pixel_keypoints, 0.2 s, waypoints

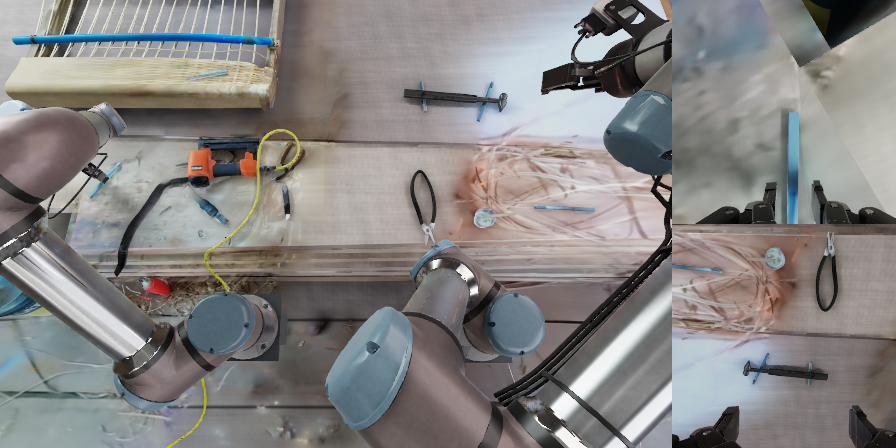R 396 -234 602, -2 -18 98, -100 2 -2, 88. L -726 -145 1092, 0 32 95, -86 -49 17, 30. Camera 999, 0 -32 -95

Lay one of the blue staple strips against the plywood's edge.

L241405511261426511276438510
